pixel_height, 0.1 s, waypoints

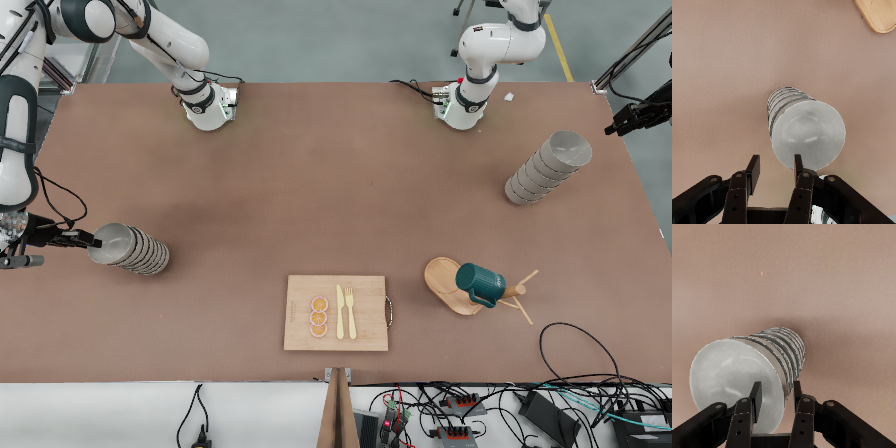R -697 821 252, 26 96 5, -97 26 -2, 37. L 766 689 534, -19 98 6, -98 -19 -4, 41. Camera 1047, 0 94 35, 100 0 0

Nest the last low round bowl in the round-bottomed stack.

R094244227499501497505 L616130358500500500501
